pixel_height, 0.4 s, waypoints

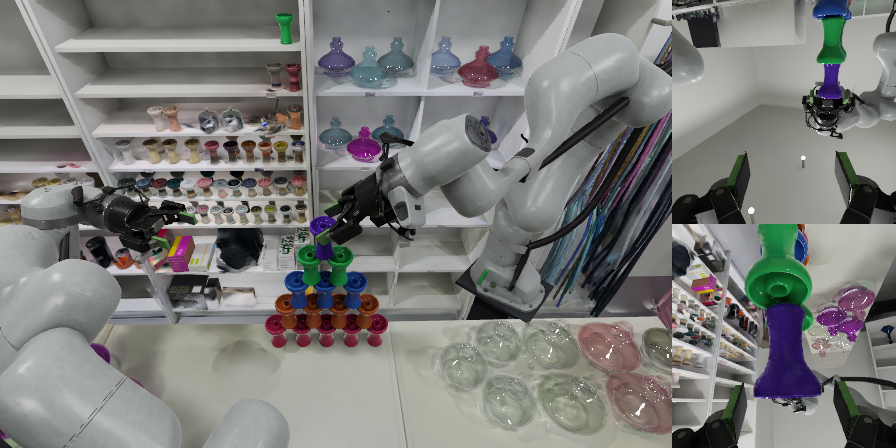R -23 504 587, -71 69 14, -18 1 -98, 80. L -330 534 604, 93 -2 -37, 37 0 93, 79. Camera 1136, 0 65 76, 100 0 0

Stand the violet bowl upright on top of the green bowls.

R332203691499500500501 L182232603499501500501
